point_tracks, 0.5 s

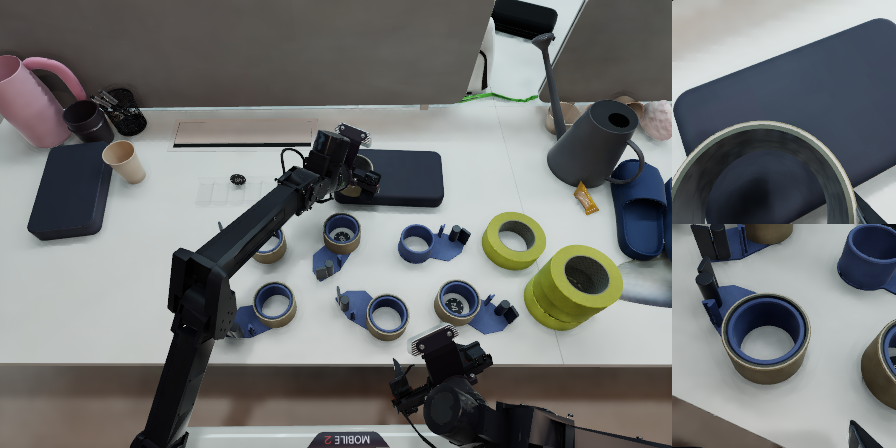R 144 222 712, -30 -31 90, 92 -36 18, 87. L 38 -116 922, 39 -22 89, 87 42 -28, 85. Camera 849, -2 -51 -86
0: (460.1, 402.9, 0.603)
1: (392.2, 367.3, 0.702)
2: (447.6, 341.3, 0.721)
10: (331.6, 178.0, 0.815)
11: (374.5, 180.4, 0.908)
12: (332.9, 162.3, 0.936)

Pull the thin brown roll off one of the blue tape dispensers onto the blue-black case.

0: (460.1, 403.0, 0.603)
1: (392.2, 367.4, 0.702)
2: (447.7, 341.3, 0.722)
10: (339.7, 173.3, 0.858)
11: (379.7, 178.4, 0.952)
12: (338.6, 160.5, 0.981)
